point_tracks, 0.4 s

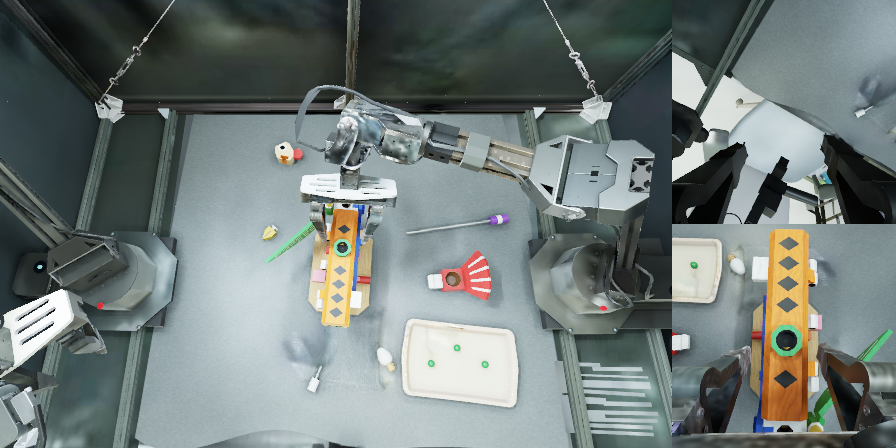R 15 23 679, -4 75 66, -100 -7 2, 59. L -325 173 485, 18 54 82, 82 -54 18, 56. Camera 828, 0 -32 -95
0: (348.5, 180.1, 0.600)
1: (367.3, 238.9, 0.678)
2: (321.8, 235.7, 0.680)
10: (-15.3, 333.4, 0.386)
11: (101.8, 345.2, 0.492)
12: (44.3, 382.4, 0.478)

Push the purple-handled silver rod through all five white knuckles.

0: (348.5, 174.2, 0.593)
1: (367.0, 234.3, 0.672)
2: (320.6, 230.4, 0.674)
10: (-15.3, 333.3, 0.386)
11: (102.0, 344.9, 0.492)
12: (44.0, 382.5, 0.478)
